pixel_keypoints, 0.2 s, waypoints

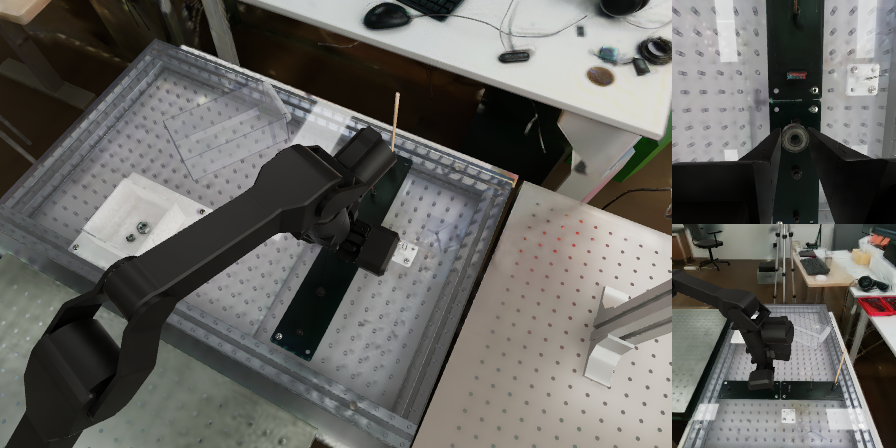R -2 24 685, 10 26 96, 89 41 -20, 21. Camera 685, 0 -45 -89

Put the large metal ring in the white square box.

R462469461467500466486512469
